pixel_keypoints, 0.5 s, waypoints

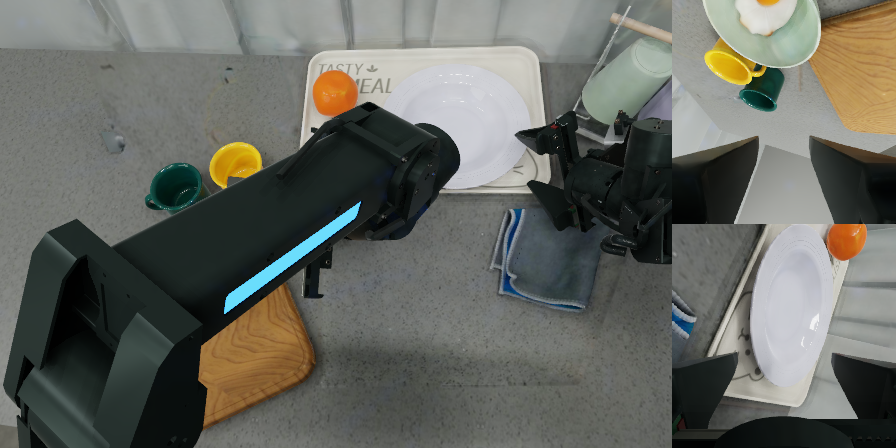R 258 -84 710, -44 -37 82, -40 -74 -54, 80. L -64 -9 602, -58 3 81, -7 99 -9, 37. Camera 734, -11 -40 -91

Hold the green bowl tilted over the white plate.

R766449500698452502683359498 L510533673454562648457503646
